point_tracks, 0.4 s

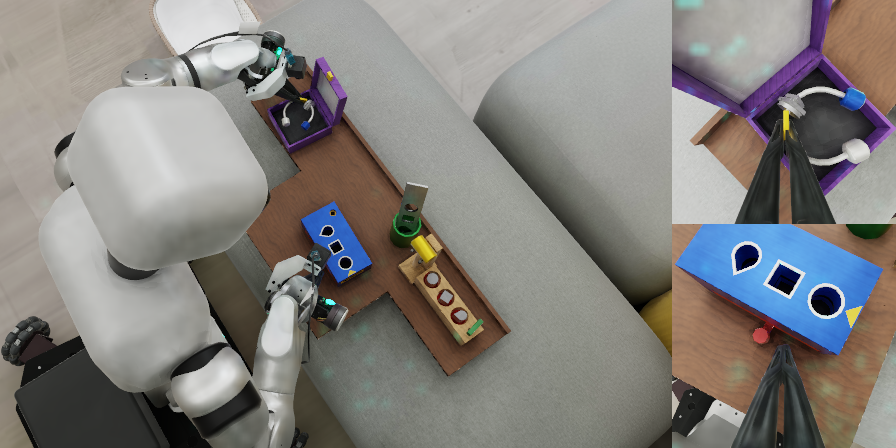R -28 88 1090, 32 -30 90, 87 47 -15, 0. L -69 -236 1178, 64 36 68, -21 93 -29, 4. Camera 1145, 0 -30 -95
0: (293.7, 302.5, 0.982)
1: (314.9, 271.5, 1.092)
2: (324.8, 277.1, 1.089)
10: (252.4, 65.1, 1.097)
11: (297.7, 104.3, 1.175)
12: (300.6, 93.3, 1.181)

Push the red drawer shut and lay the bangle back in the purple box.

0: (288.5, 306.1, 0.962)
1: (310.7, 274.2, 1.072)
2: (320.8, 279.9, 1.068)
10: (251.9, 64.8, 1.096)
11: (298.0, 102.7, 1.174)
12: (300.4, 93.3, 1.180)
